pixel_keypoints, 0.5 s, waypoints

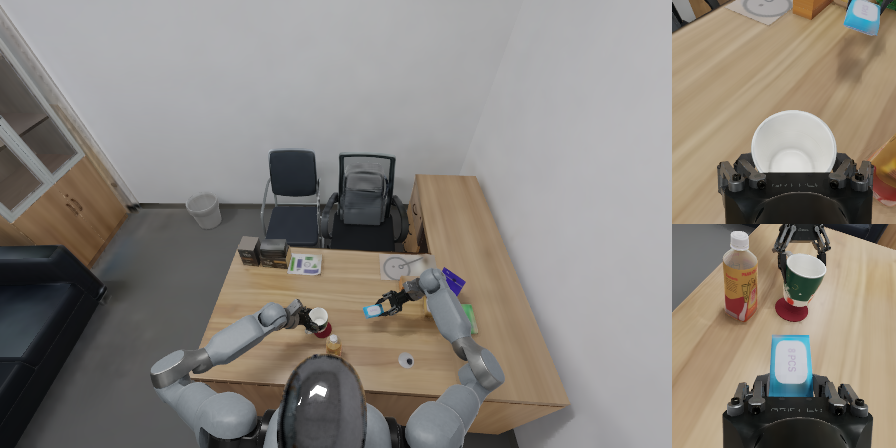R 185 383 1298, -67 54 51, -23 -81 55, 49. L -75 433 1323, 55 28 79, 53 60 -59, 84. Camera 1346, -1 -69 -73

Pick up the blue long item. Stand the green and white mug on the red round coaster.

R560610501541631509538621491 L468640501487650510481634492
